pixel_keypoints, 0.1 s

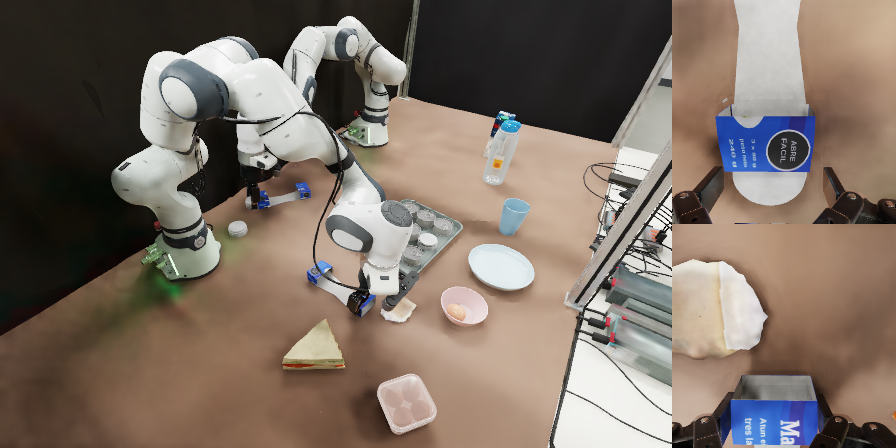R 73 214 965, -15 67 72, -67 47 -58, 70. L -315 -81 1328, -12 80 59, 37 59 -72, 87. Camera 801, 0 -77 -64

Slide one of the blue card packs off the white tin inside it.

R536580500532608488521625512 L416425499420480497414455503
